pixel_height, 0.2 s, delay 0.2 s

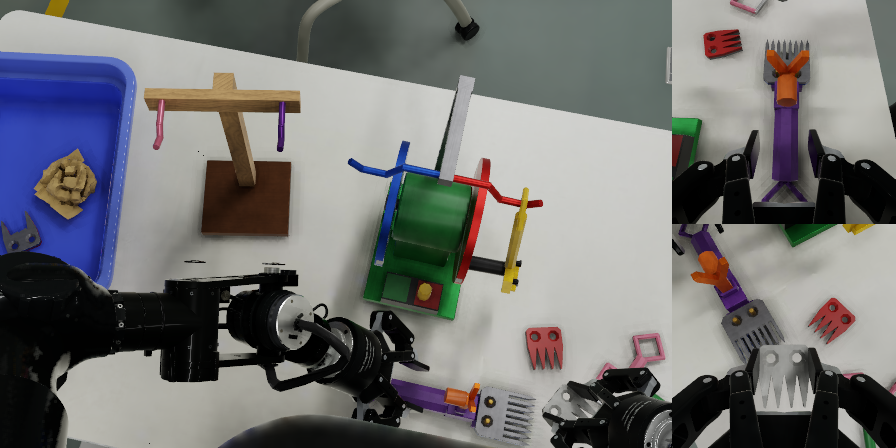R 269 944 132, -36 87 34, 68 0 73, 46. L 97 972 158, 64 76 -13, -20 0 -98, 48. Camera 1034, 0 93 36, 100 0 0

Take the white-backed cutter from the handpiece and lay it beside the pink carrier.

R623419082500558500455 L416387062500500500501
